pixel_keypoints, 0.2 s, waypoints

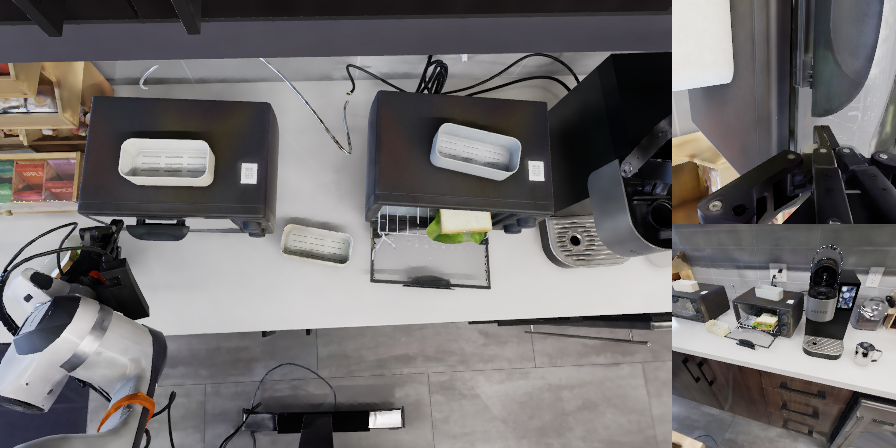R -421 3 802, 1 -70 72, -4 72 69, 1. Camera 963, 3 -21 -98

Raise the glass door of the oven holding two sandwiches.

R255567502280492506283501501
